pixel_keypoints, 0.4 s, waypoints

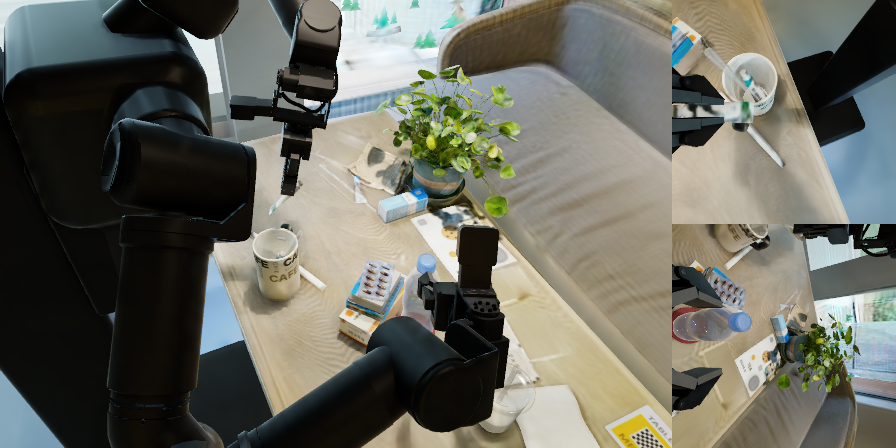R 175 88 822, 5 -25 97, 100 4 -4, 61. L -93 -75 1056, -19 82 54, -7 -56 83, 13. Camera 899, 0 -72 -70

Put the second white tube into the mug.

R629634500586584500642588500 L455407424456479442452489454
